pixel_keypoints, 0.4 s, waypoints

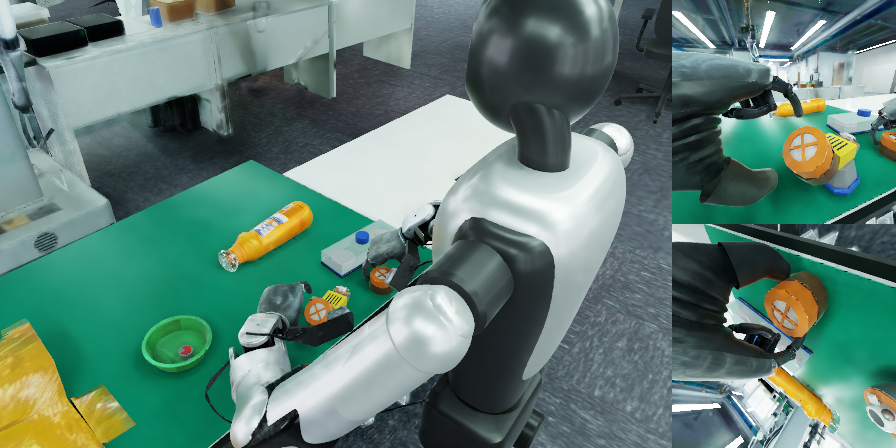R 121 140 1285, 0 81 58, -99 -9 12, 57, tips 45 110 113, 39 158 138, 23 110 67, 1 114 69, -21 114 67. L -53 184 1094, 31 36 88, 21 88 -43, 73, tips 66 -86 135, 75 -152 141, 47 -101 73, 25 -111 71, 5 -114 70. Camera 886, 0 -81 -58

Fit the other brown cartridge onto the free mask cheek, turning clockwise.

R552519491563580492535575491 L453610500479663499471597501t500500500i500500500
